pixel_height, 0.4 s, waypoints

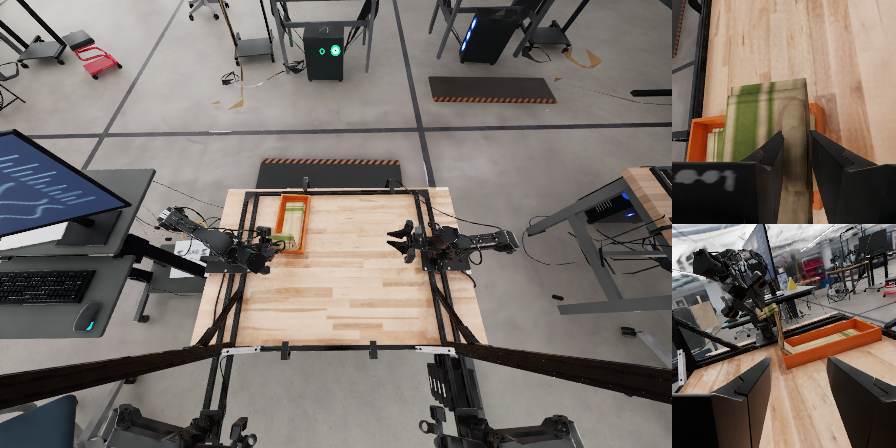R 203 820 315, -98 0 18, 17 27 95, 35. L -246 839 285, 58 73 37, -5 49 -87, 14. Camera 1029, -1 91 42, 100 2 0

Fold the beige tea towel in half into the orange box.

R390238208500500500501 L280236189469499502486
